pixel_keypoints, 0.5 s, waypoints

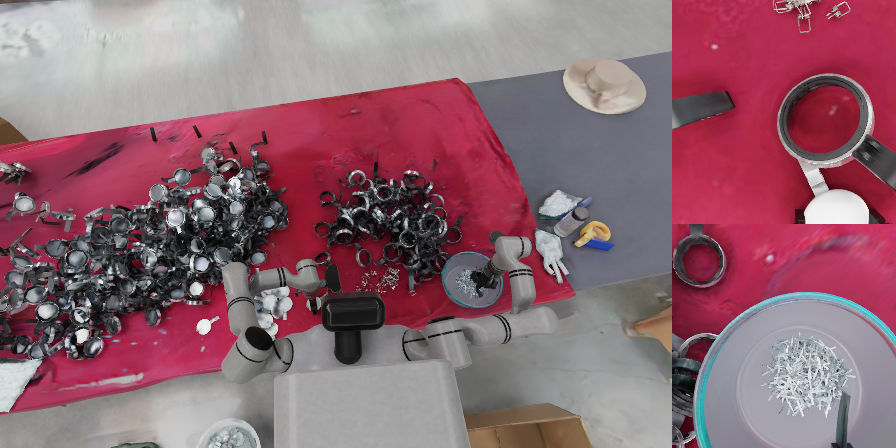R 505 216 1348, 1 47 88, 86 45 -26, 3. L -84 298 1439, 1 48 88, 17 87 -47, 55. Camera 1421, -1 -47 -88

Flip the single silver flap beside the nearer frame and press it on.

R652574523639591520642593522 L472602490475629493473606488
